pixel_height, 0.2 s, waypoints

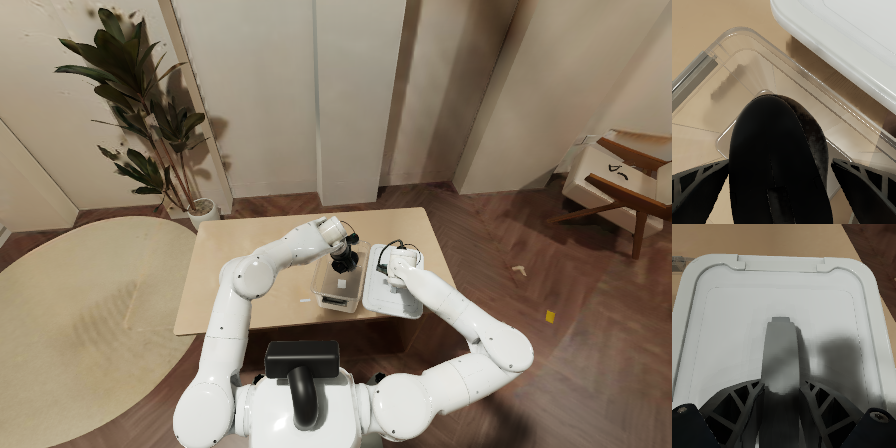R 236 959 597, 14 87 47, 98 -4 -21, 24. L 54 992 669, 27 94 22, 50 6 -87, 70. Camera 1206, 1 76 65, 100 -2 0

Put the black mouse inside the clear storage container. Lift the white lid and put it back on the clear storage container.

R396272246500500500484 L345266176500500500479
